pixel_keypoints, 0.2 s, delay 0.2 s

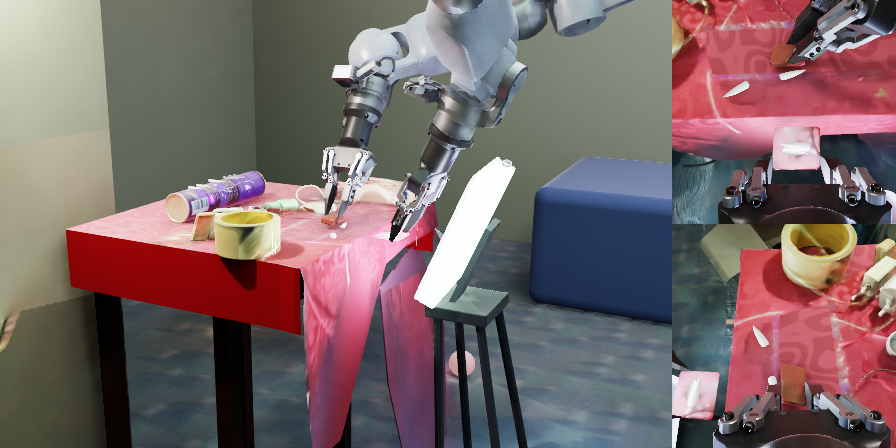R -4 -18 1341, -27 93 -23, -86 -13 49, 24. L 103 13 1285, -37 82 44, 50 -22 84, 50. Camera 347, 0 -97 -26

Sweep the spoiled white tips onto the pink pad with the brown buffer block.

R522394500512492503497490498 L594417500569505495554517504
